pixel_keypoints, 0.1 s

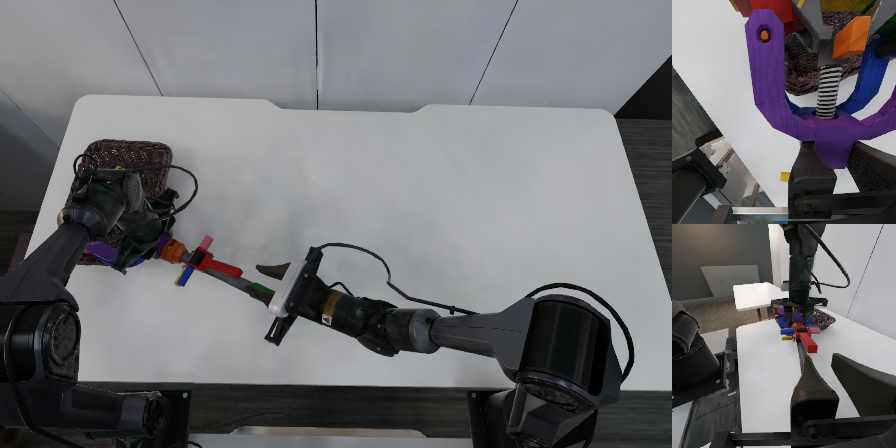R -128 94 719, -88 -25 40, 41 -83 38, 30. L -332 37 812, -9 39 92, 41 -82 39, 36. Camera 903, 3 -41 -91

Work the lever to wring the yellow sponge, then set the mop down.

R483620503413608503429565506 L303491500327523491321536508
